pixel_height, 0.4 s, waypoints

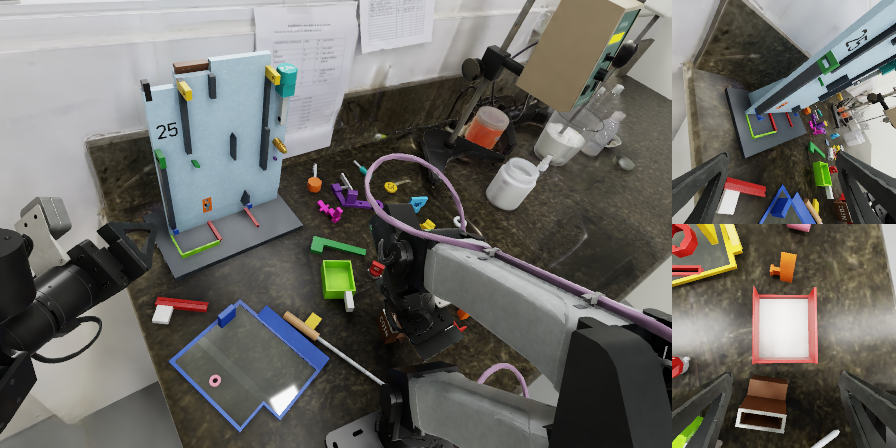R 248 533 292, 45 87 19, 44 -3 -90, 89. L -194 446 308, 24 34 91, 69 -72 9, 90. Camera 597, 15 74 66, 98 -20 0

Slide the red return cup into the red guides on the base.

R420317059504499501501 L126247151
